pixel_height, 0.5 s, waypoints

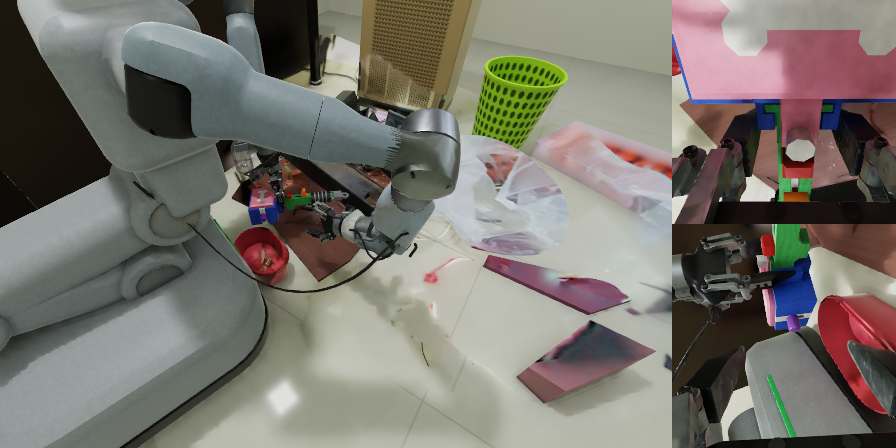R -98 703 667, -81 33 49, 19 93 -30, 79. L -182 757 798, 14 97 -17, -13 19 97, 48. Camera 893, 0 74 68, 100 0 0

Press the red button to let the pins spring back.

R304220189500499499501 L294201089519543502457
